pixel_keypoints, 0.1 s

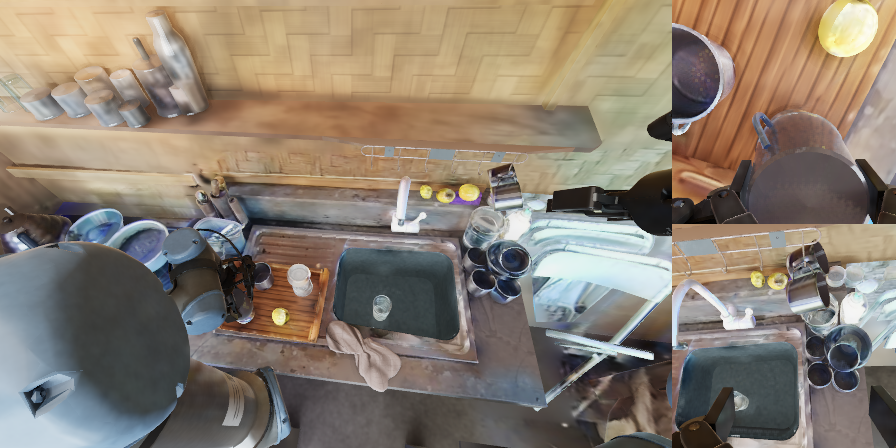R 375 -21 450, 2 2 100, 99 14 -2, 88. L -274 219 803, 6 59 81, 27 77 -58, 70. Camera 1055, -4 -58 -82

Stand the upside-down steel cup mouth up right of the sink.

R757486666662463599713488640 L384576447405627449407601430
